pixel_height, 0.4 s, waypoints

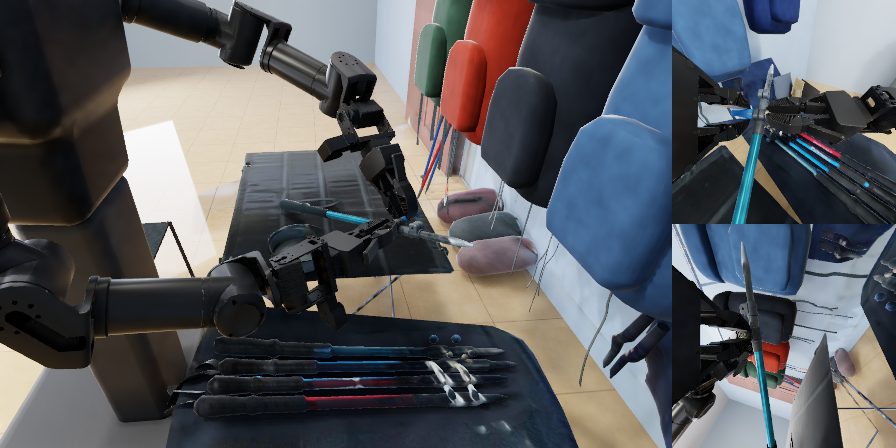R 99 436 639, 75 -2 67, -65 23 73, 13. L 140 433 681, 39 64 -66, -42 76 49, 18. Camera 627, 0 56 83, 100 0 0

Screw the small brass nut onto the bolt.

R388227192500500500520 L406214195500500500482
